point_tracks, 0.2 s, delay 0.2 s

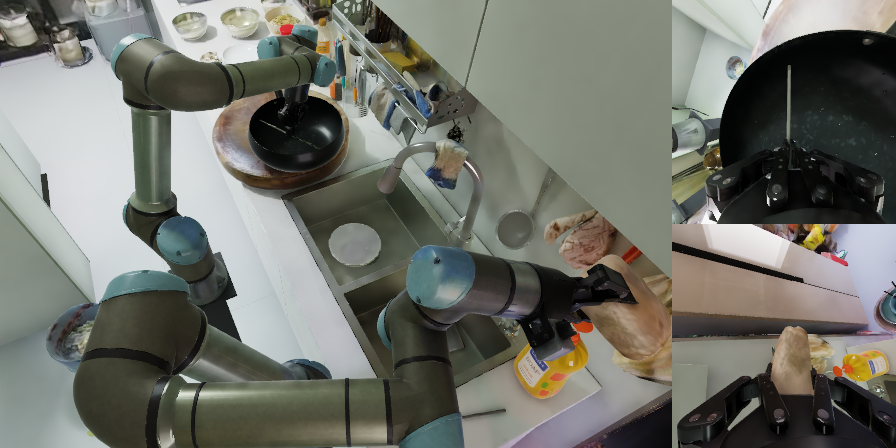R 394 118 664, 91 19 37, -40 60 69, 54. L -147 -297 1488, -19 80 56, 54 -39 74, 5. Camera 1334, 0 -62 -79
0: (547.9, 295.3, 0.620)
1: (631.3, 293.4, 0.639)
2: (589.3, 317.7, 0.690)
10: (295.6, 96.5, 1.420)
11: (292.8, 131.2, 1.497)
12: (287.9, 133.1, 1.478)

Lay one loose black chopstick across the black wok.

0: (547.9, 295.2, 0.620)
1: (621.0, 299.3, 0.651)
2: (598.2, 312.5, 0.678)
10: (296.6, 107.1, 1.450)
11: (293.2, 140.9, 1.524)
12: (289.6, 142.5, 1.509)
